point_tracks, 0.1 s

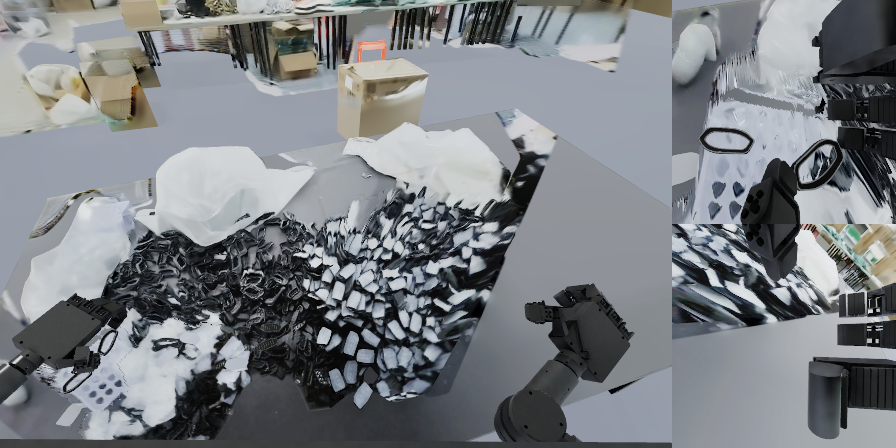R 456 184 685, -15 -1 99, -99 6 -15, 58, tips -59 -58 142, -74 -124 140, -50 -142 138, -6 -90 63. L -560 275 757, -16 70 70, -11 -72 69, 53, tips -57 79 131, -70 148 128, -39 154 127, -11 105 32. Base. Camera 831, 0 -71 -70
0: (603.8, 328.3, 0.566)
1: (565.1, 308.1, 0.691)
2: (532.8, 311.5, 0.679)
3: (-0.059, -0.058, 0.142)
4: (-0.074, -0.124, 0.140)
5: (-0.050, -0.142, 0.138)
6: (-0.006, -0.090, 0.063)
10: (78.7, 314.8, 0.673)
11: (105.0, 325.8, 0.782)
12: (92.7, 355.5, 0.732)
13: (-0.057, 0.079, 0.131)
14: (-0.070, 0.148, 0.128)
15: (-0.039, 0.154, 0.127)
16: (-0.011, 0.105, 0.032)
base: (0.000, 0.000, 0.000)

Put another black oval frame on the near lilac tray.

0: (603.8, 328.3, 0.566)
1: (565.6, 308.0, 0.691)
2: (532.3, 311.6, 0.679)
3: (-0.059, -0.059, 0.142)
6: (-0.006, -0.090, 0.064)
10: (66.6, 323.9, 0.658)
11: (94.0, 334.7, 0.766)
12: (80.9, 365.0, 0.716)
base: (0.000, 0.000, 0.002)
